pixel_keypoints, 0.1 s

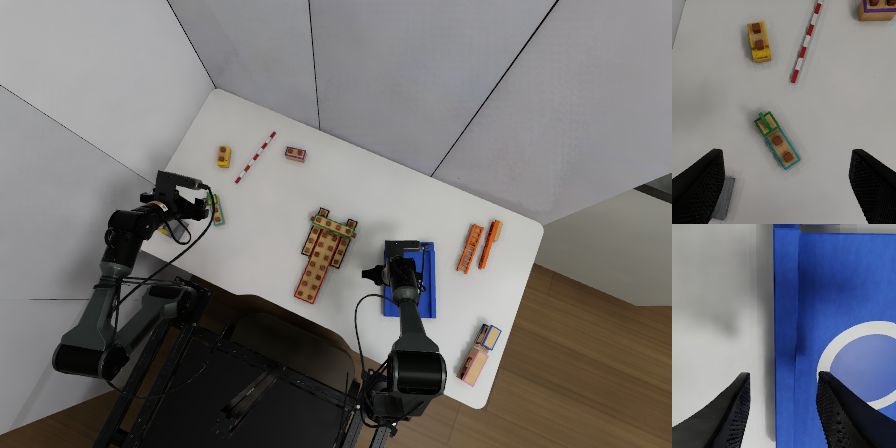R 153 155 1084, 1 22 97, 100 4 -2, 40. L -377 -67 954, 14 -31 94, 96 26 -5, 77. Camera 1151, 0 -22 -97

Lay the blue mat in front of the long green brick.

R558573515543579513560580513 L328480500373470500336453500
